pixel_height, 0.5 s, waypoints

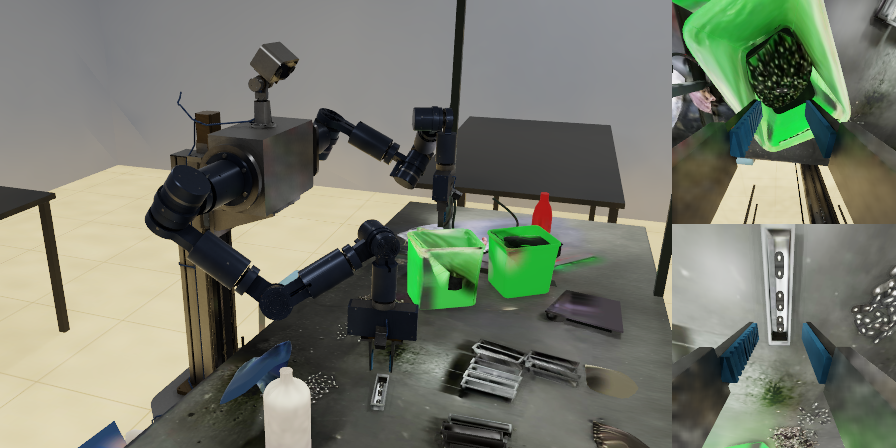R 108 842 1327, -1 100 0, -99 -1 17, 40. L 316 649 1812, 0 100 -1, -29 -1 -96, 41. Base. Camera 911, 0 34 94, 100 0 0

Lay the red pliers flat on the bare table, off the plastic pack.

R381365069500500500499 L414204274477559513499 B500500500
